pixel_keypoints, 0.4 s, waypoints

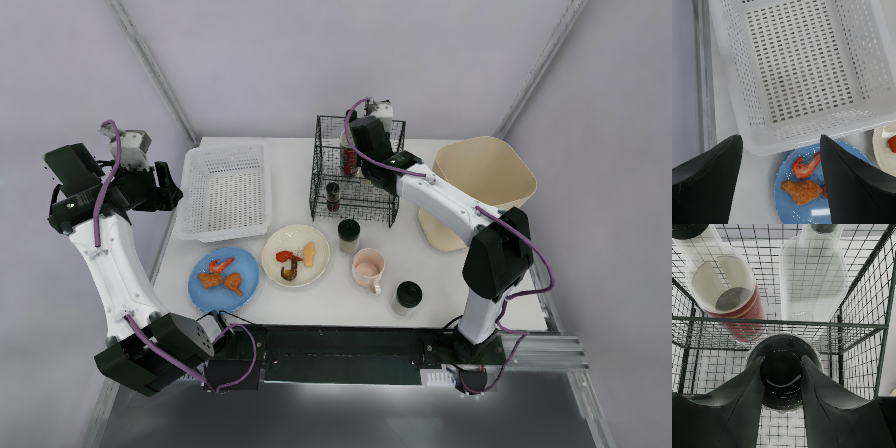R 95 -196 817, 7 -56 83, 100 5 -5, 24. L -389 -75 686, 8 -42 90, 100 7 -6, 56. Camera 837, -1 -51 -86

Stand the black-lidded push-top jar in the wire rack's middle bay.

R534429550530402543537403545 L295481500347453501317450500
